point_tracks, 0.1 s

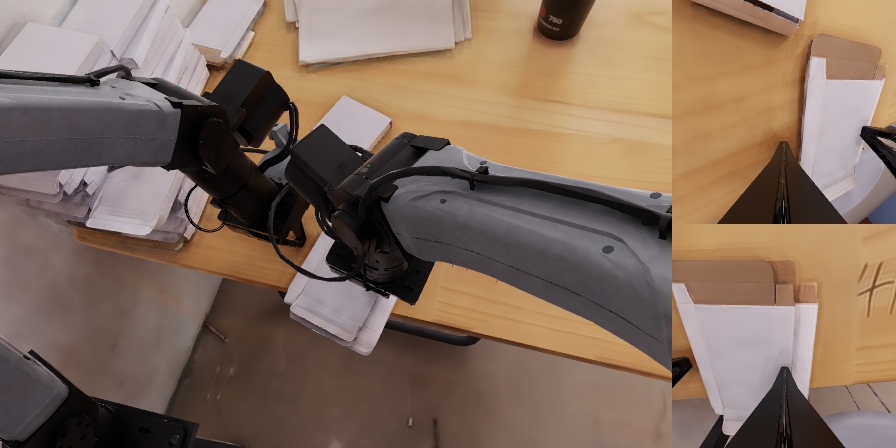R 53 61 569, 7 33 94, 89 41 -21, 0. L -50 18 610, 44 47 76, 80 19 -57, 0. Camera 558, -10 -46 -88
0: (383.0, 245.8, 0.456)
1: (372.8, 271.4, 0.571)
2: (388.0, 278.6, 0.567)
10: (242.0, 187.8, 0.518)
11: (303.1, 239.4, 0.604)
12: (291.4, 236.1, 0.615)

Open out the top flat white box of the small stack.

0: (398.3, 249.4, 0.448)
1: (385.2, 274.1, 0.563)
2: (400.7, 281.4, 0.559)
10: (242.0, 187.7, 0.518)
11: (303.0, 239.2, 0.604)
12: (291.3, 236.0, 0.615)
